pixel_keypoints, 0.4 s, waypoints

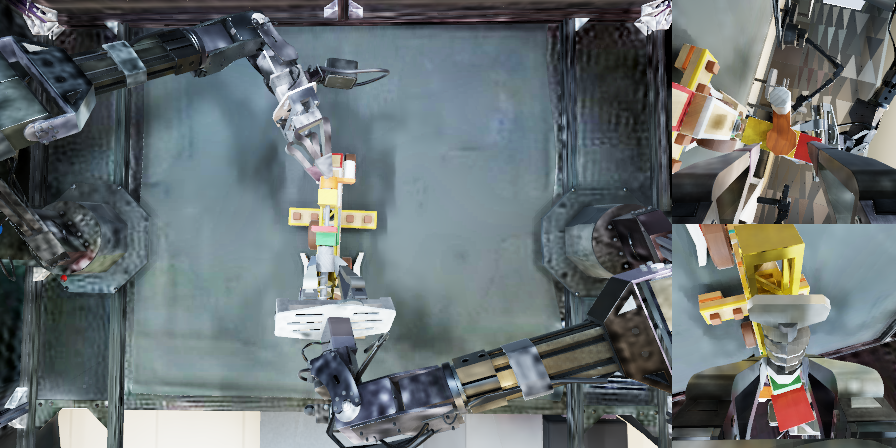R -14 62 523, -17 -60 78, -97 -4 -24, 25. L -19 -76 537, 46 88 10, 23 -2 -97, 38. Camera 700, -2 -4 -100

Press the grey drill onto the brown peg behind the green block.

R504670500508566503470565497 L394248204473378298461370320
